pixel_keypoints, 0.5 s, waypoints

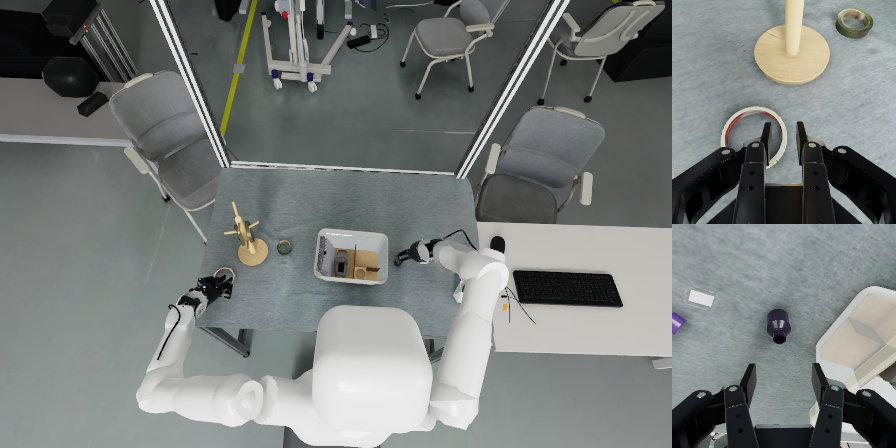R 259 114 1285, -24 16 96, -92 28 -28, 56. L -409 207 1274, 25 -25 93, 93 34 -16, 26. Camera 1291, 2 -48 -88

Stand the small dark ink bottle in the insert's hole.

R574551566569549559555559563 L372603500
